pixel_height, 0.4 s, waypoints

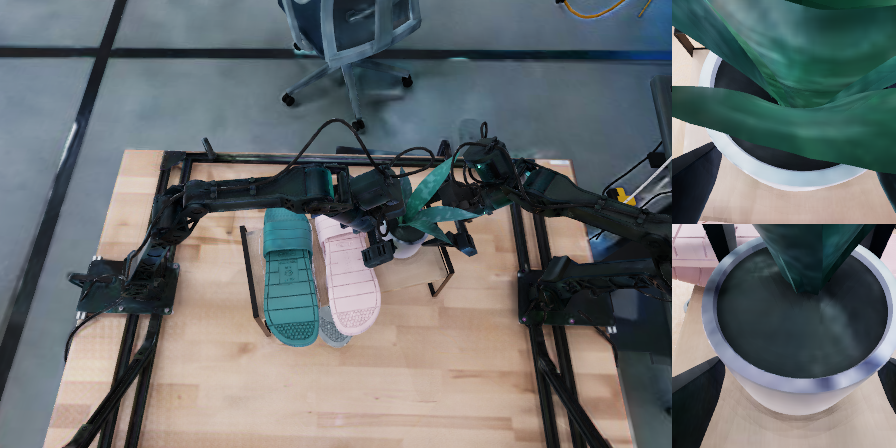R 176 828 386, -81 56 -15, -17 3 99, 80. L 101 819 373, 57 82 10, 18 0 -98, 80. Camera 1031, 0 91 42, 100 0 0

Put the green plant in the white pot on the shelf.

R423227200500499502500 L389232205500501499500
